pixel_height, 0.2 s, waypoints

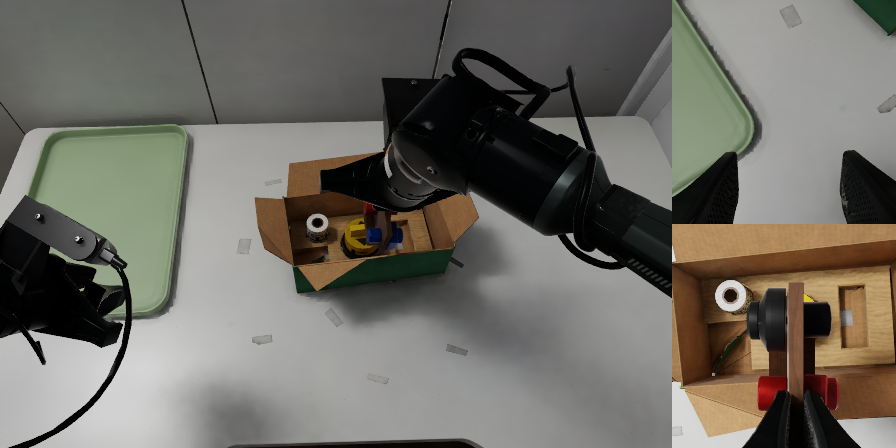R 58 459 327, -12 91 40, 99 9 8, 6. L -255 487 224, 28 82 50, 87 0 -49, 42. Camera 698, 0 85 53, 100 0 0

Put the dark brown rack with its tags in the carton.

R398177246498497497494 L103286211500500500499
